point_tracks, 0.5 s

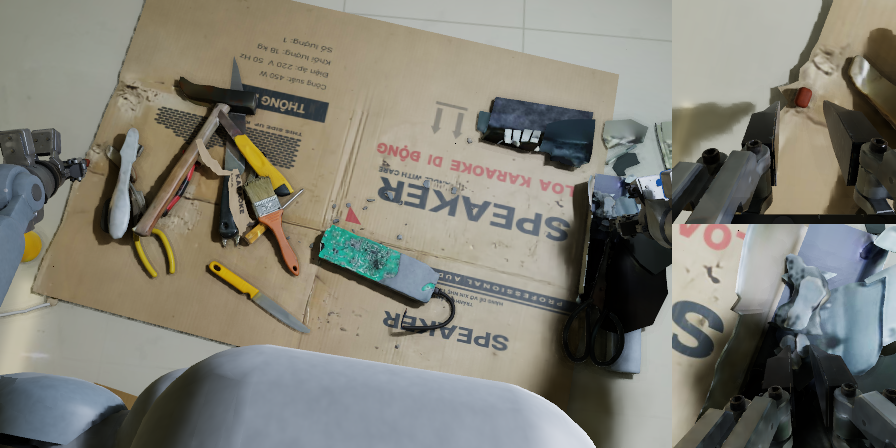R 530 -6 1152, -6 -3 100, 97 -23 5, 14. L -505 -118 1185, -5 -26 97, 99 -12 2, 28. Camera 1176, 0 -22 -97
0: (652.1, 223.2, 1.033)
1: (607.3, 223.1, 1.152)
2: (624.2, 219.0, 1.153)
10: (52.2, 174.2, 1.069)
11: (89.0, 161.9, 1.186)
12: (64.4, 164.7, 1.185)

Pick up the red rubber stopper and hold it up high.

0: (651.2, 223.3, 1.033)
1: (606.5, 223.3, 1.152)
2: (623.4, 219.2, 1.154)
10: (48.0, 172.6, 1.082)
11: (89.7, 163.3, 1.197)
12: (68.9, 160.8, 1.198)
